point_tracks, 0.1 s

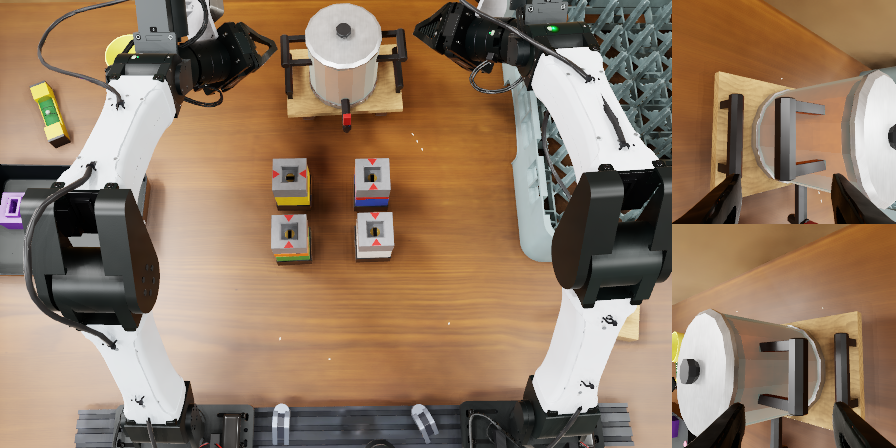R 141 -279 844, -63 -28 73, 72 16 68, 45. L -114 -256 851, 58 -34 74, 70 -26 -67, 44. Camera 898, -1 -30 -95
0: (497.4, 40.4, 0.757)
1: (416.9, 28.0, 0.822)
2: (443.1, 44.9, 0.866)
10: (198.9, 63.9, 0.762)
11: (273.1, 43.7, 0.829)
12: (247.2, 63.4, 0.872)

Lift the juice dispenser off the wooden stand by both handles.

0: (497.8, 45.4, 0.766)
1: (417.6, 34.7, 0.832)
2: (443.0, 51.2, 0.875)
10: (199.1, 64.2, 0.762)
11: (273.2, 44.0, 0.830)
12: (247.4, 63.6, 0.872)
